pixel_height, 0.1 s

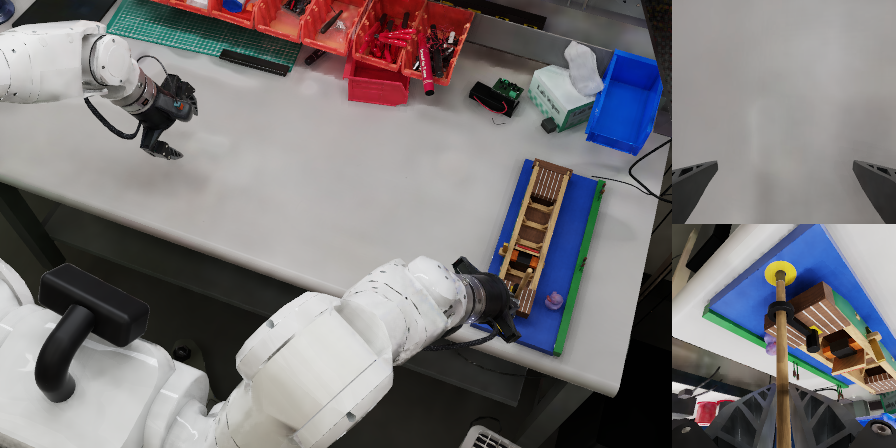R 282 1041 482, 62 71 33, -47 0 88, 7. L -290 1094 849, 31 93 20, -30 30 -91, 81. Camera 1181, 0 86 51, 100 0 0

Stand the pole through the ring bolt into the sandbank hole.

R514297137500500500493 L185133087500500500499
